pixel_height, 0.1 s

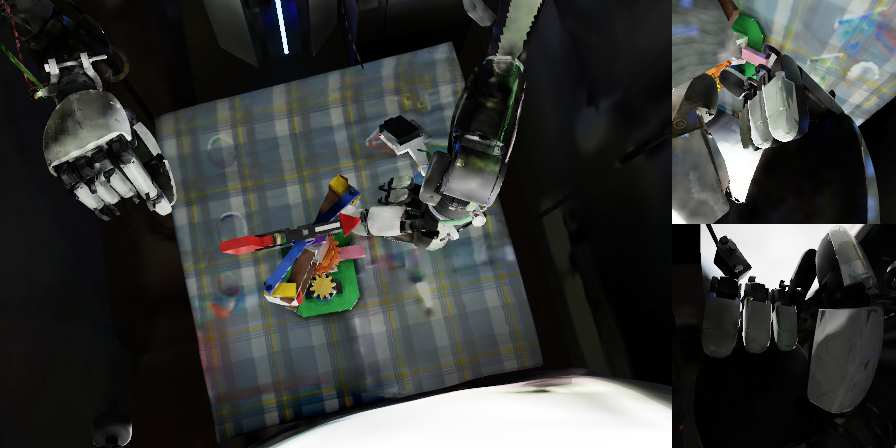R -193 814 190, 89 31 -33, -4 78 63, 4, tips 40 88 68, 40 58 73, 22 77 8, 37 76 -6, 51 75 -20. L 30 973 194, -77 42 -47, 42 90 12, 4, tips 44 -83 64, 42 -51 66, 27 -70 9, 41 -69 -5, 55 -66 -17. Camera 1104, 0 98 20, 100 0 0

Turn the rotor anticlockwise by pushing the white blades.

R166202289500500500498t500501500i500500500 L358221130499497501498t500500500i500500500
